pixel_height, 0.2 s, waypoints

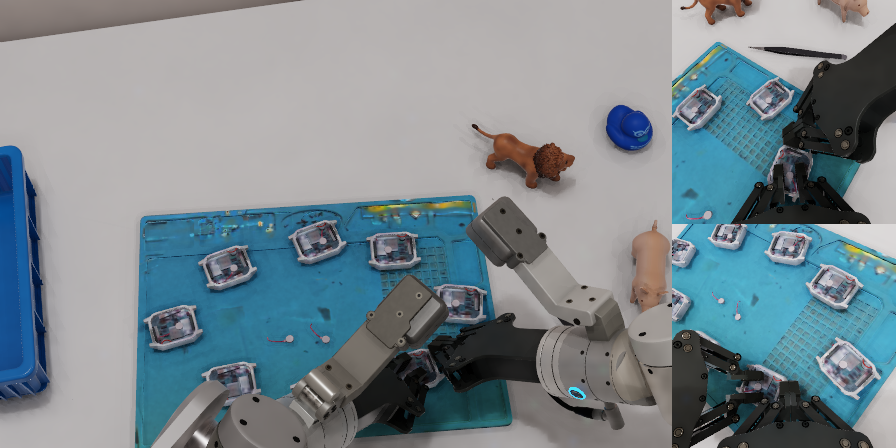R 94 888 346, -61 72 33, 67 26 69, 0. L 66 888 325, 52 68 51, 70 0 -71, 11. Camera 911, 0 88 47, 100 0 0

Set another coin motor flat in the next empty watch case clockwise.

R439348024 L405366040500500500500
